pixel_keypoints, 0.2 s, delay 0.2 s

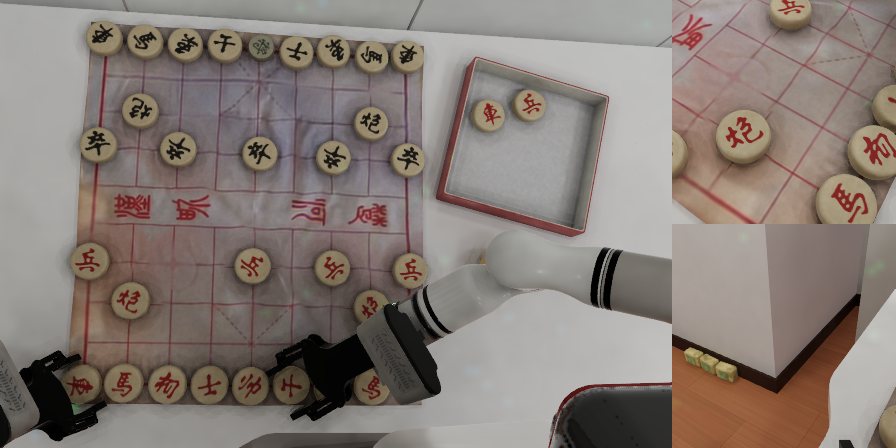R -55 202 813, -77 50 40, -51 -86 9, 53. L -304 192 790, 27 -5 96, 51 85 -10, 57. Camera 870, 11 -17 -98

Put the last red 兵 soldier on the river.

R547671467480770471452694471 L163788463257783469224691469
